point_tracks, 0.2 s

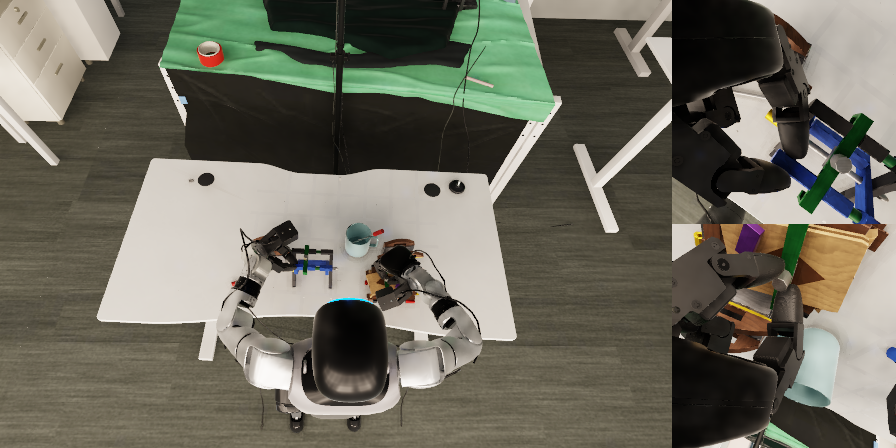R 150 155 1140, -2 49 87, -75 -58 31, 9, tips 4 75 128, 3 93 124, -44 44 62. L -121 118 1100, 62 67 40, 2 50 -87, 12, tips 18 -72 127, 17 -87 130, -33 -36 59. Camera 1129, 2 -50 -87
0: (393.8, 260.8, 1.035)
1: (391.7, 280.7, 1.136)
2: (383.7, 274.4, 1.145)
3: (0.004, 0.075, 0.128)
4: (0.003, 0.093, 0.124)
5: (-0.044, 0.044, 0.062)
10: (263.1, 238.0, 1.052)
11: (292.5, 269.7, 1.086)
12: (293.4, 262.8, 1.114)
13: (0.018, -0.072, 0.127)
14: (0.017, -0.087, 0.130)
15: (-0.033, -0.036, 0.059)

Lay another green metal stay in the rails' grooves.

0: (394.2, 260.8, 1.035)
1: (390.7, 279.8, 1.137)
2: (385.2, 275.5, 1.143)
10: (263.2, 238.0, 1.052)
11: (292.7, 268.4, 1.091)
12: (293.3, 264.1, 1.109)
14: (0.017, -0.088, 0.130)
